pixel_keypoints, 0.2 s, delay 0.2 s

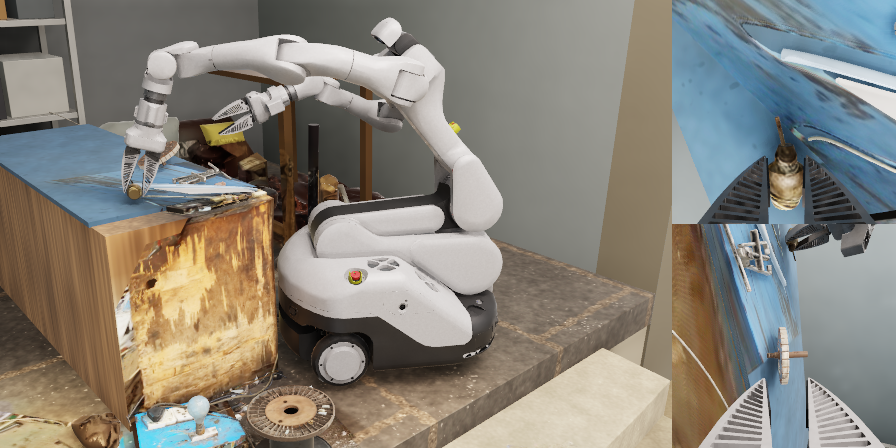R -371 -317 2185, -86 45 -24, -31 -84 -45, 42. L -533 -94 1809, -28 93 25, 92 18 34, 38. Base. Camera 1133, 0 -94 -34

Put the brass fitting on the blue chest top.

R418330500390368501380338499 L310386501305452497297449504 B500500500
